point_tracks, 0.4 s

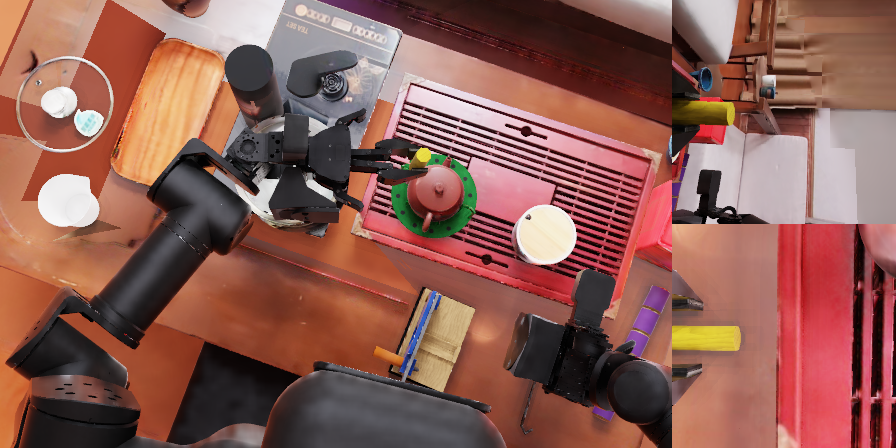R 332 197 1218, 4 6 100, 95 31 -6, 39. L 104 -80 1009, 100 3 -1, -3 99 -16, 18. Camera 1252, 0 -16 -99
0: (565.1, 357.2, 1.099)
1: (527.6, 342.7, 1.220)
2: (563.7, 354.5, 1.217)
10: (324.1, 160.5, 1.010)
11: (415.4, 176.8, 1.006)
12: (415.6, 148.8, 1.012)

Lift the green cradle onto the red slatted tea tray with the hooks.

0: (568.0, 356.7, 1.088)
1: (527.7, 341.4, 1.209)
2: (568.5, 354.8, 1.206)
10: (323.9, 160.4, 1.010)
11: (415.3, 170.1, 1.008)
12: (415.4, 155.3, 1.011)
